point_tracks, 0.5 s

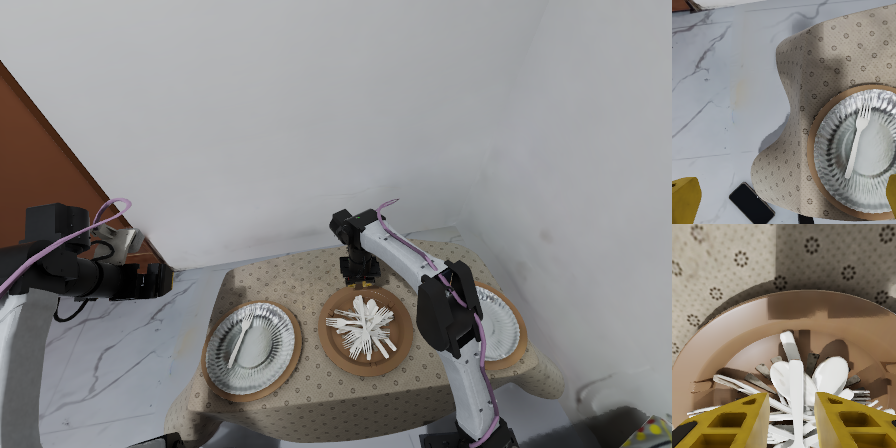R 65 167 806, 3 67 74, 100 -6 1, 23. L -394 120 572, -3 27 96, 100 -6 4, 94. Camera 795, -2 -69 -73
0: (360.1, 258.3, 0.717)
1: (351.4, 283.7, 0.806)
2: (366.5, 282.7, 0.806)
10: (90.8, 279.2, 0.456)
11: (168.1, 282.1, 0.574)
12: (109.4, 286.2, 0.569)

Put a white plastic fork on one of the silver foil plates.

0: (363.4, 258.7, 0.700)
1: (353.6, 285.8, 0.786)
2: (368.8, 284.8, 0.787)
10: (90.8, 279.2, 0.456)
11: (168.1, 282.1, 0.574)
12: (109.3, 286.3, 0.569)
